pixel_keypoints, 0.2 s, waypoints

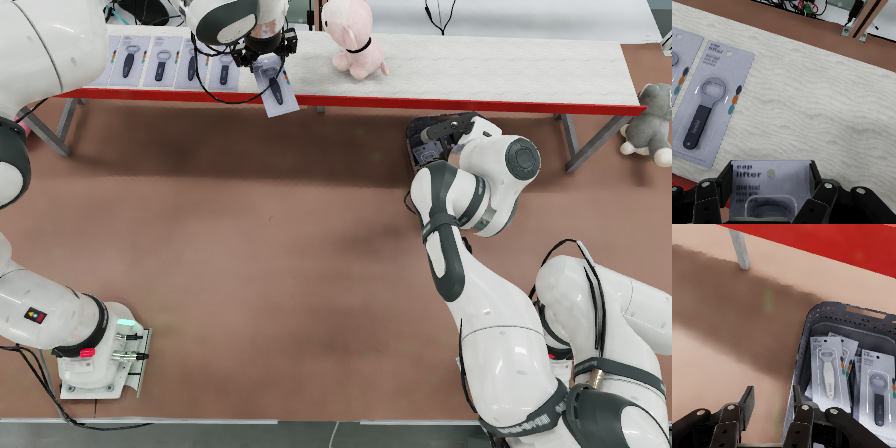R 226 -142 1012, -22 -12 97, 91 -37 16, 40. L -158 -364 950, -10 11 99, 95 -28 13, 69. Camera 1075, 2 -40 -92

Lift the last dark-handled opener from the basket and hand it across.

R630411540595417535614406535 L425198526441240519420245527
